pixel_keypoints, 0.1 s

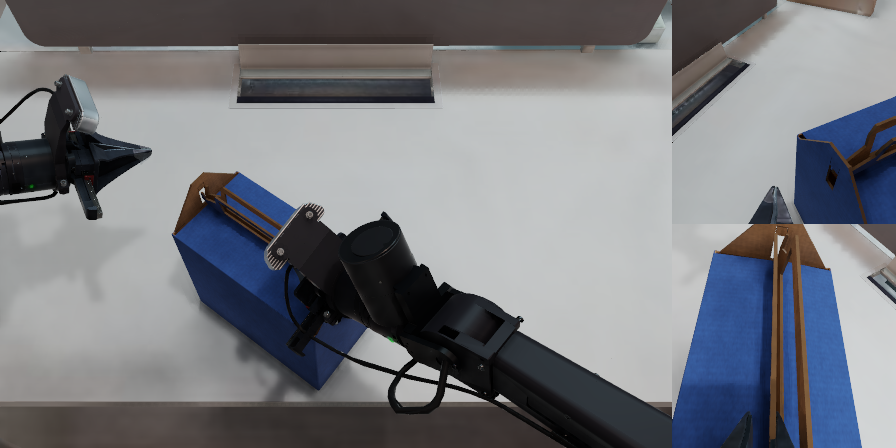R -36 46 713, -58 -21 79, 59 -77 23, 13. L -236 -85 754, 83 -18 52, 46 75 -48, 0. Camera 867, -1 -53 -85

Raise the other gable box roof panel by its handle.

R535605489462571491477542490 L198415500308404500303387500
